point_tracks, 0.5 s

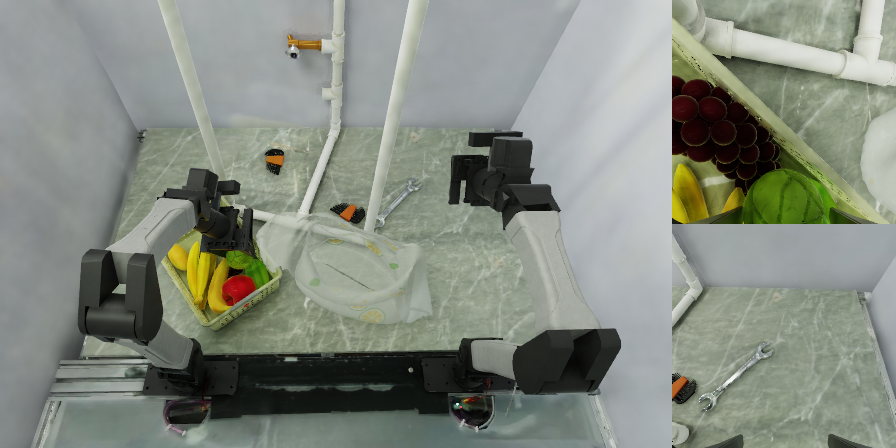R 291 -67 893, -4 -30 95, 100 -3 4, 74. L -236 74 980, 32 29 90, 95 -4 -32, 74. Camera 953, 3 -52 -86
0: (490.5, 207.9, 0.779)
1: (447.3, 194.0, 0.891)
2: (489.5, 192.9, 0.894)
10: (208.5, 242.6, 0.871)
11: (255.6, 254.4, 0.965)
12: (221.7, 255.1, 0.995)

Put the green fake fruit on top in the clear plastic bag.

0: (490.5, 207.9, 0.779)
1: (447.3, 194.0, 0.891)
2: (489.4, 193.0, 0.895)
10: (208.6, 242.7, 0.872)
11: (252.0, 254.6, 0.968)
12: (225.2, 255.2, 0.992)
